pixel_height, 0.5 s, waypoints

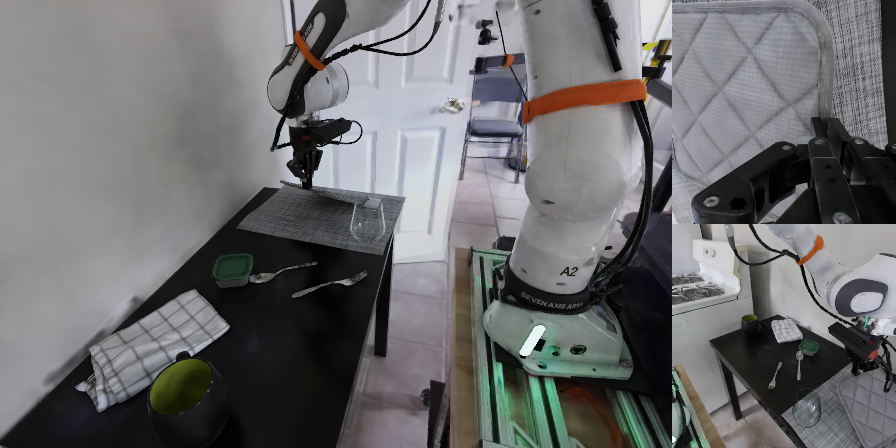R -97 403 855, -3 100 1, -54 -1 -84, 10. Camera 534, -2 53 85, 100 4 0

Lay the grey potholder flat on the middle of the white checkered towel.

R314154212499499497490
